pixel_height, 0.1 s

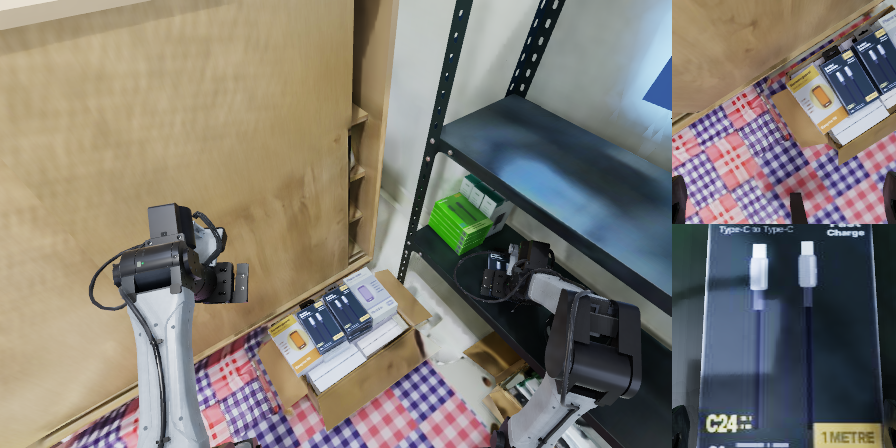R 442 839 505, 14 86 49, 96 0 -27, 97. L -234 576 354, -1 90 44, 100 -1 4, 98. Camera 1264, -1 75 66, 100 2 0

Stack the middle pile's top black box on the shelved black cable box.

R506287437500500500501 L217288688
